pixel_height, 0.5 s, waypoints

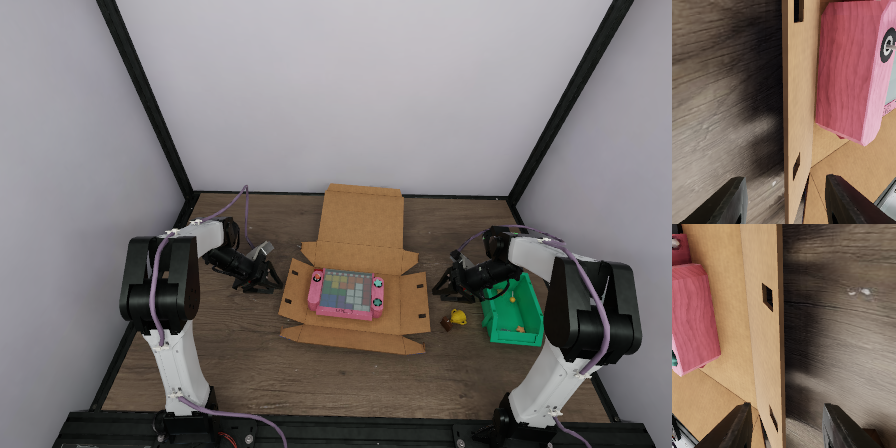R 280 738 442, -64 77 5, 76 64 -9, 31. L -151 743 460, 69 72 -8, 72 -69 -7, 35. Camera 804, 1 73 68, 100 -1 0

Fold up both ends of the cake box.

R428297046500500500501 L285292044499501499501
